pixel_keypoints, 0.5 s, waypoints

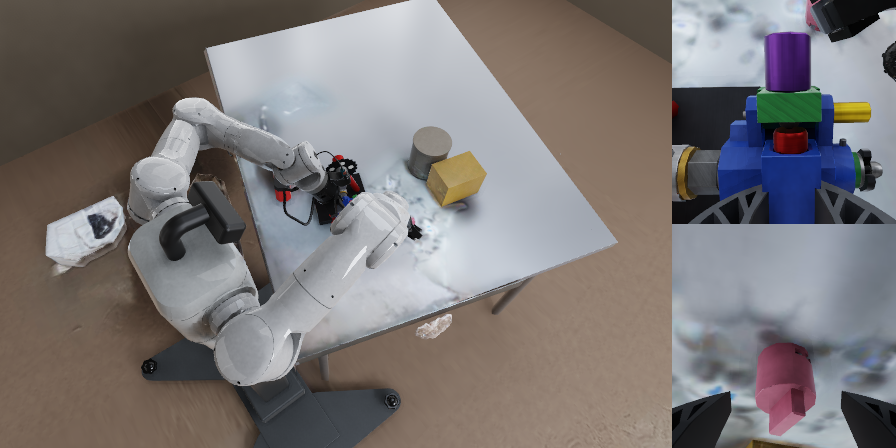R 209 -3 1315, 32 10 94, -76 -57 32, 59. L 18 -52 1259, 44 35 83, 23 84 -49, 25. Camera 1199, 0 -51 -86

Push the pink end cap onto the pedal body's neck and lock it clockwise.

R565493535584513530561488532 L487447500507478505505469495
